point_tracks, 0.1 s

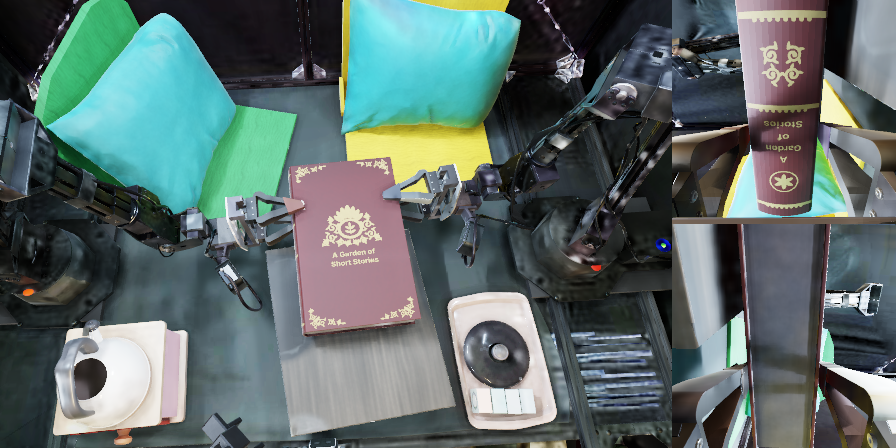R 89 -36 740, -98 18 -5, -1 -36 -93, 51. L -62 -16 730, 99 -13 5, 0 36 93, 51. Camera 793, 0 -39 -92
0: (456.6, 190.7, 0.747)
1: (386.3, 211.3, 0.773)
2: (390.3, 194.1, 0.707)
10: (227.0, 223.5, 0.724)
11: (300.6, 222.0, 0.763)
12: (297.2, 205.8, 0.697)

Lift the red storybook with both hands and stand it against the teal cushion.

0: (459.7, 186.8, 0.742)
1: (389.7, 201.9, 0.749)
2: (391.7, 194.6, 0.721)
10: (228.9, 220.0, 0.718)
11: (302.0, 213.2, 0.737)
12: (300.5, 206.6, 0.710)
